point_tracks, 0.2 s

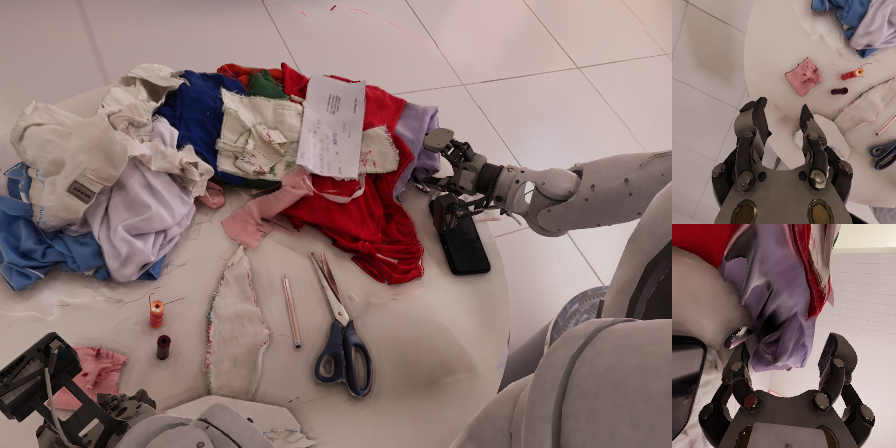R 165 -123 1080, -85 -35 41, -6 -70 -71, 100. L -257 202 589, -67 6 74, 58 -58 57, 41. Camera 822, 28 -51 -81
0: (485.4, 178.3, 1.031)
1: (422.7, 182.4, 1.122)
2: (426.2, 132.1, 1.037)
10: (132.0, 449.4, 0.500)
11: (108.4, 399.7, 0.607)
12: (58.9, 446.1, 0.572)

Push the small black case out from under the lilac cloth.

0: (484.4, 178.6, 1.030)
1: (420.8, 183.3, 1.119)
2: (424.0, 133.8, 1.032)
10: (132.0, 449.5, 0.500)
11: (109.0, 399.2, 0.607)
12: (58.4, 446.6, 0.572)
